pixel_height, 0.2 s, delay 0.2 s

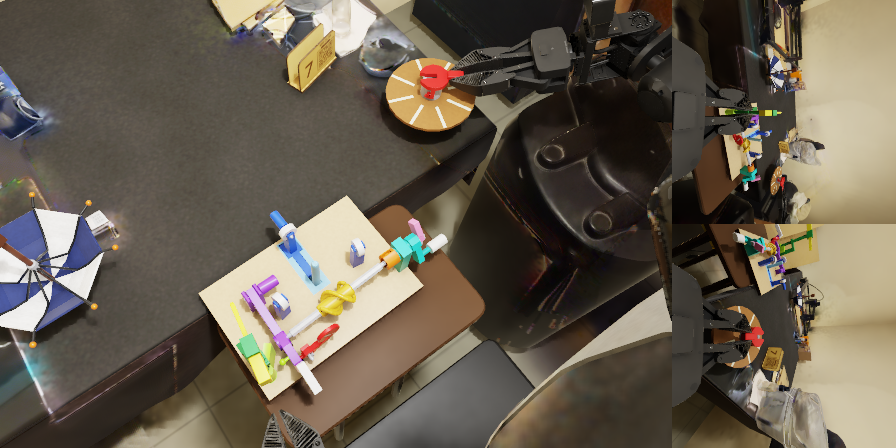R 190 680 574, -96 27 1, 1 0 100, 13. L -57 593 51, -41 29 87, 91 2 42, 4. Camera 787, 0 91 42, 100 0 0

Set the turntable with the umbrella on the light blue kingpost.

R457075109501500501487 L281423194500500500499
